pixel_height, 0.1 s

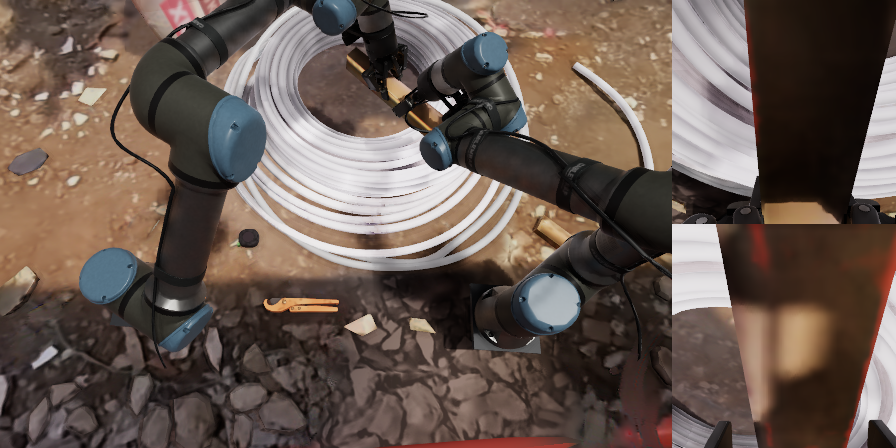R 195 873 654, -29 91 30, -71 0 -70, 87. L 158 877 690, 31 90 -31, 71 0 70, 43. Camera 1194, 2 94 35, 100 -2 0

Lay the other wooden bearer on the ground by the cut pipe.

R406102316500500500501 L392091317500500500460
